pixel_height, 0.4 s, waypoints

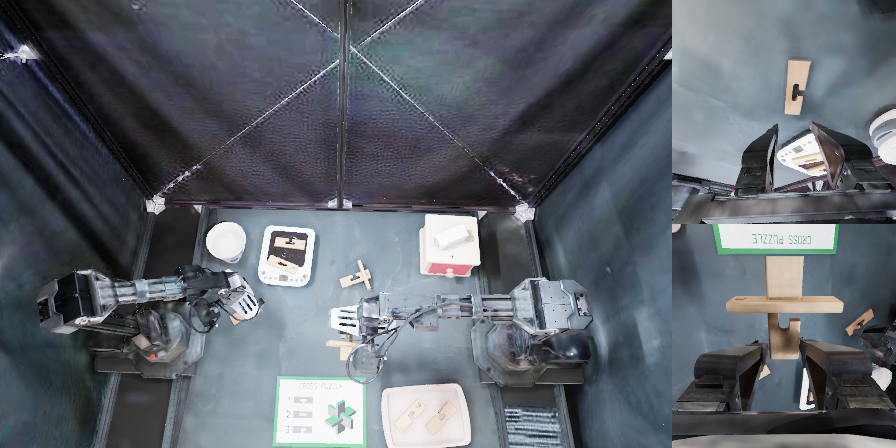R 35 1054 228, -31 95 0, -95 -31 4, 28. L -221 1205 334, 15 99 7, -64 5 77, 49. Camera 1257, 0 90 43, 100 -1 0

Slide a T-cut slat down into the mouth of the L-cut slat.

R348325198501502500472 L254300042495516517501
